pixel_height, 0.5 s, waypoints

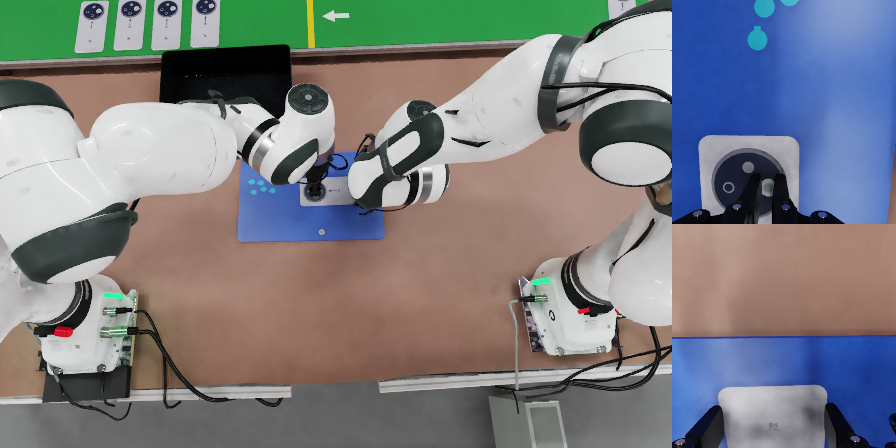R 55 1020 419, -28 96 -1, 4 0 -100, 73. L -49 1010 429, -1 100 -1, -5 1 100, 12. Camera 1029, 0 95 31, 100 0 0

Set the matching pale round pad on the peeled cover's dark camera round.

R358189009500500500487 L315184020501500499515
